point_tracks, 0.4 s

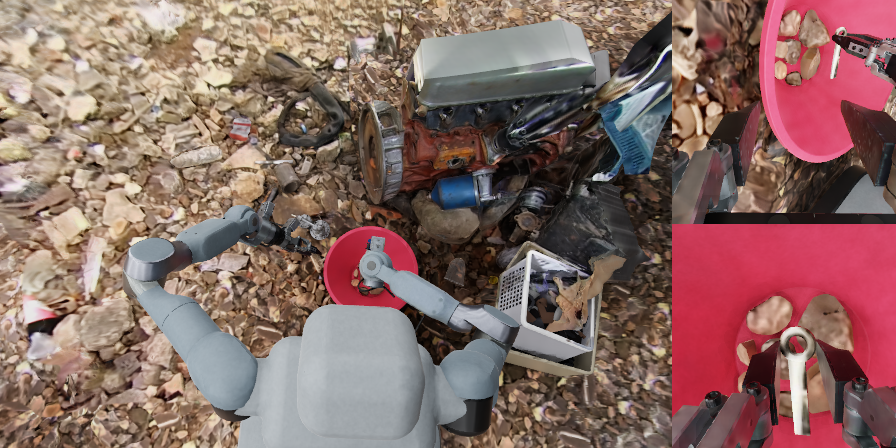R 128 149 1527, 5 10 99, 99 16 -6, 24. L -74 99 1447, 70 37 61, 68 -10 -73, 52. Camera 1577, 1 -36 -93
0: (373.4, 266.0, 1.407)
1: (365.9, 265.0, 1.528)
2: (378.2, 267.1, 1.525)
10: (286.7, 241.0, 1.374)
11: (321.1, 252.9, 1.421)
12: (307.4, 254.0, 1.473)

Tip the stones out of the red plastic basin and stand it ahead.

0: (387.7, 264.6, 1.363)
1: (382.3, 262.9, 1.484)
2: (388.0, 263.8, 1.483)
10: (286.6, 241.1, 1.374)
11: (321.0, 253.0, 1.421)
12: (307.4, 254.1, 1.473)
